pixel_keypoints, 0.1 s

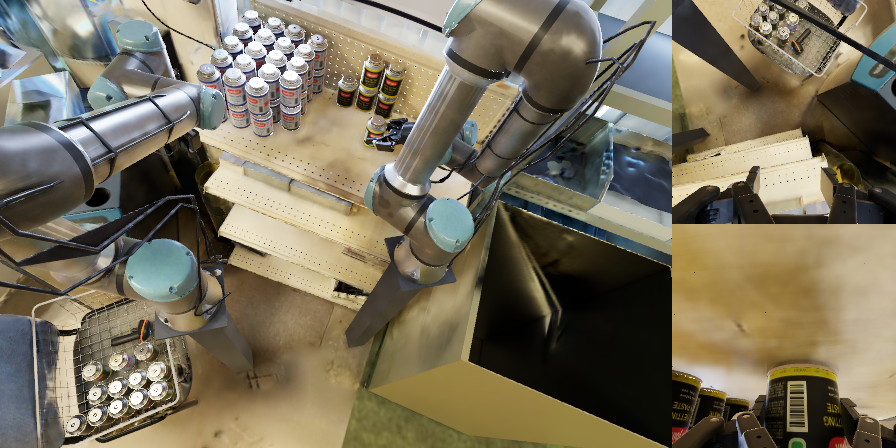R 124 -294 1146, -80 -14 58, -47 74 -48, 66. L -403 -202 918, -12 48 87, -83 -52 18, 60. Camera 876, 11 -48 -87

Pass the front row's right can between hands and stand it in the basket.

R567357451535349448528368456 L349319463352361469371385466
